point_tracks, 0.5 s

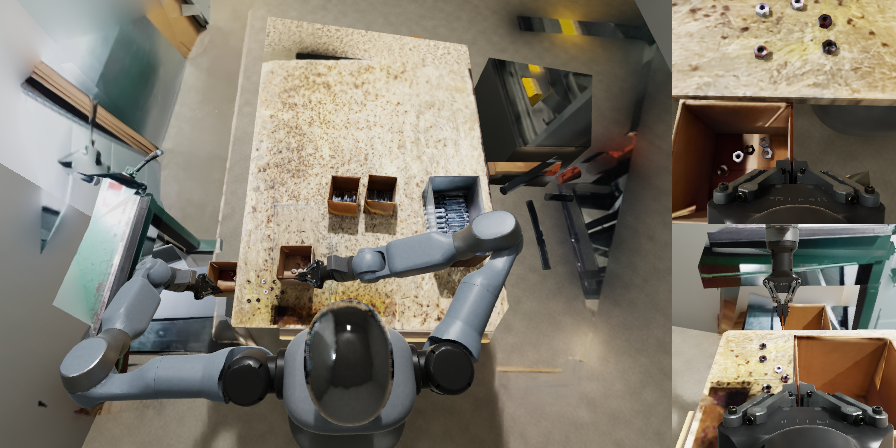R -137 183 1180, -79 22 58, 2 -93 37, 3. L -431 255 1319, 43 34 83, -1 93 -38, 3. Camera 1281, -2 -37 -93
0: (322.7, 273.5, 1.111)
1: (295.2, 281.6, 1.176)
2: (295.6, 274.9, 1.185)
10: (197.1, 285.6, 1.219)
11: (221.1, 295.0, 1.315)
12: (221.9, 288.8, 1.324)

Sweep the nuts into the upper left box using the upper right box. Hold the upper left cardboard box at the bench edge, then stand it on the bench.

0: (328.1, 275.0, 1.111)
1: (300.3, 282.9, 1.176)
2: (300.6, 276.9, 1.184)
10: (196.8, 288.3, 1.215)
11: (221.0, 297.1, 1.311)
12: (221.7, 291.7, 1.318)
